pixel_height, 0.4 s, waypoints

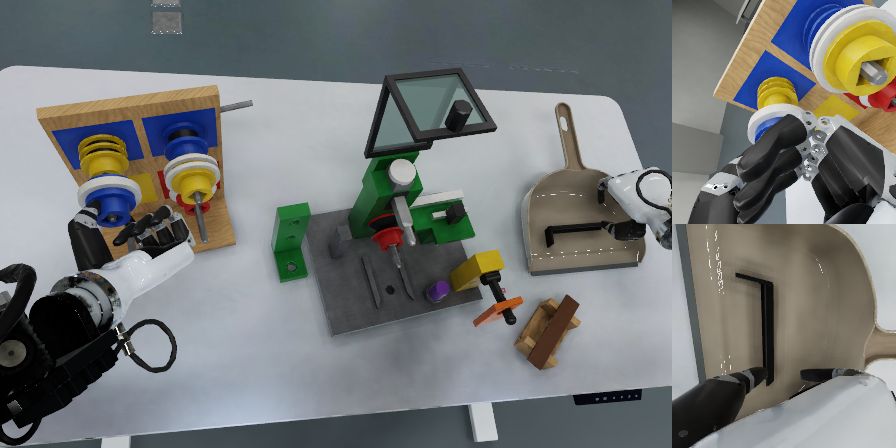R 600 695 370, -7 97 24, -16 -25 95, 29, tips -33 98 196, -38 152 215, -44 110 161, -64 116 153, -85 122 146. L -153 543 234, -52 41 75, 63 78 2, 34, tips 40 104 193, 43 173 206, 46 120 151, 68 124 144, 89 128 137. Camera 762, 16 90 40, 98 -18 0

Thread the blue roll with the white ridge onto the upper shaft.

R603212067500500499503i500499500 L116235220500500500486i500500500l500500500
